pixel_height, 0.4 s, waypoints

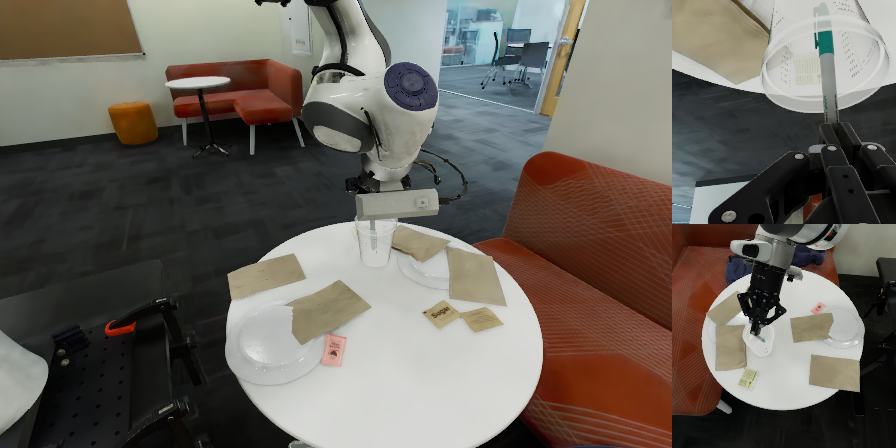R 67 334 642, -6 78 63, -100 -1 -8, 9. Camera 489, -2 52 85, 100 4 0

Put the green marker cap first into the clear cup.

R374208131501501499491
